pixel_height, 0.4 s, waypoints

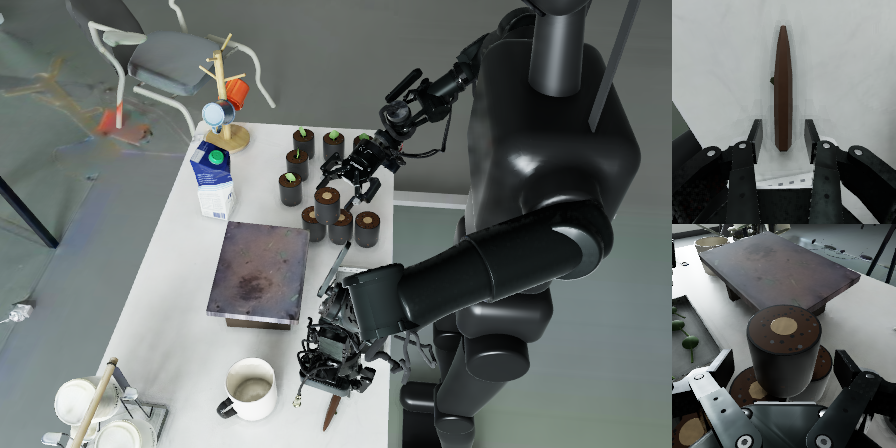R -9 944 946, -63 42 -65, -72 0 69, 88. L 8 1033 513, 0 100 0, -94 0 34, 43. Camera 1057, 0 73 68, 100 0 0

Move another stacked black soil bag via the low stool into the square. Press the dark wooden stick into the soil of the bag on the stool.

R325208103500500500493 L339390015500500500493
